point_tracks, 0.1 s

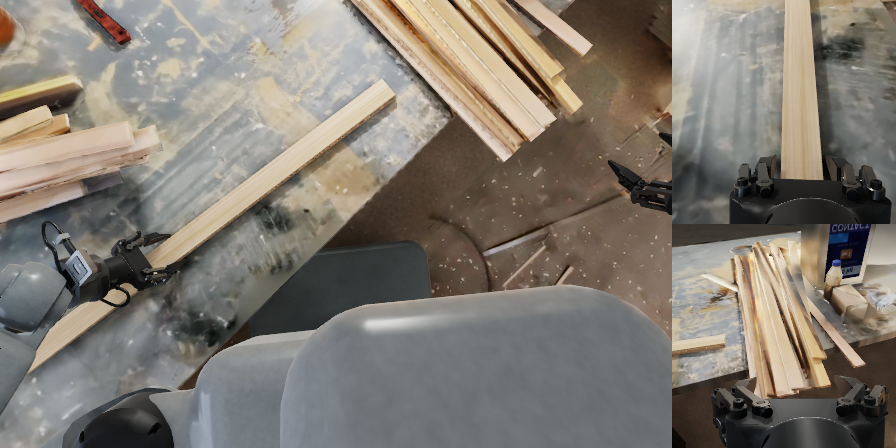R 441 -109 749, -38 -61 69, 88 -46 8, 89. L -305 47 967, 46 -23 86, 61 78 -12, 58. Camera 973, 0 -15 -99
0: (709.6, 196.7, 0.666)
1: (605.6, 166.2, 0.745)
2: (668.1, 132.9, 0.754)
10: (123.3, 268.1, 0.863)
11: (186.8, 265.3, 0.962)
12: (163.1, 232.8, 0.971)

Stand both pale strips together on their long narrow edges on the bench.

10: (123.3, 268.0, 0.863)
11: (186.8, 265.6, 0.962)
12: (162.9, 233.0, 0.971)
